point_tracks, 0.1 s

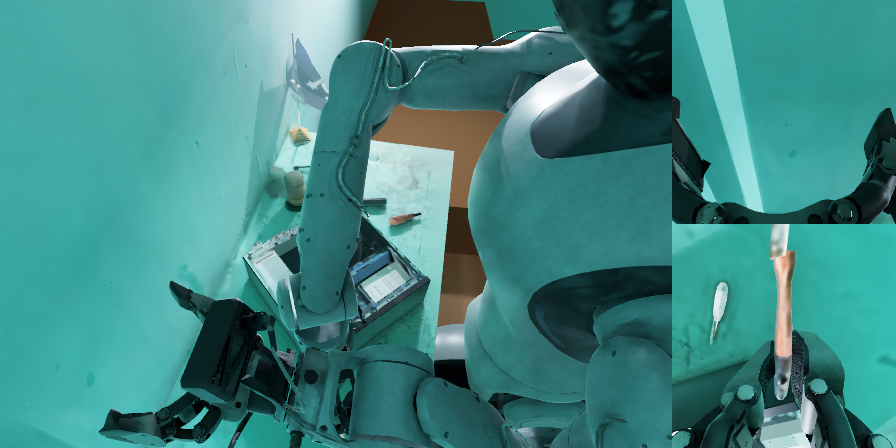R -11 289 735, 7 77 63, -97 21 -15, 11. L -185 117 389, -97 -23 -3, 16 -77 61, 121. Camera 857, 0 -62 -79
0: (324.0, 348.6, 0.659)
1: (338.6, 386.3, 0.737)
2: (321.3, 391.1, 0.732)
10: (262.9, 378.2, 0.393)
11: (167.4, 284.6, 0.432)
12: (97.9, 431.5, 0.346)

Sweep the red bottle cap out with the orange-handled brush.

0: (325.9, 360.6, 0.675)
1: (337.0, 401.2, 0.746)
2: (326.1, 404.0, 0.743)
10: (263.0, 378.1, 0.394)
11: (167.5, 284.5, 0.432)
12: (98.1, 431.3, 0.347)
